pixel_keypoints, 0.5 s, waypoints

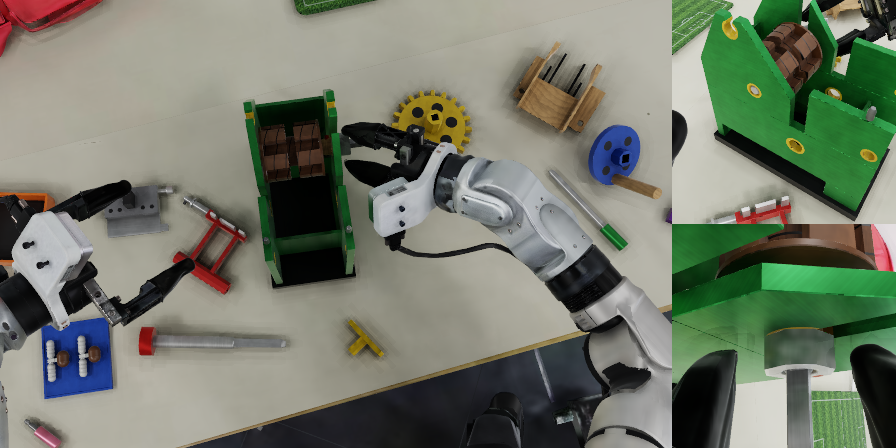R 20 -81 757, -84 -32 44, -8 -73 -68, 41. L -167 5 625, 72 -51 47, 64 74 -19, 81. Camera 835, 0 -25 -97

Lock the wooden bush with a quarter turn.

R616434505517419506514347502 L188620499348574499278443500
